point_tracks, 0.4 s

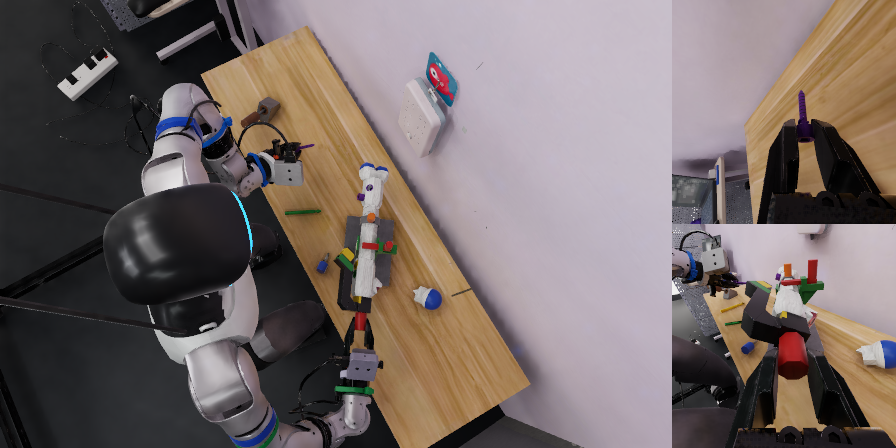R 47 193 945, 8 -91 41, 99 11 4, 22. L -86 -163 1063, 62 -48 63, 4 81 58, 14. Camera 1067, 0 -27 -96
0: (356.1, 388.4, 0.896)
1: (349.5, 322.6, 0.944)
2: (370.8, 324.8, 0.946)
10: (257.3, 171.7, 0.988)
11: (297.4, 156.2, 1.073)
12: (296.1, 142.0, 1.053)

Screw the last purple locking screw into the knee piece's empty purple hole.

0: (356.1, 388.4, 0.896)
1: (355.1, 323.1, 0.945)
2: (365.3, 324.2, 0.945)
10: (270.7, 175.5, 0.947)
11: (315.1, 160.6, 1.024)
12: (319.0, 155.5, 1.008)
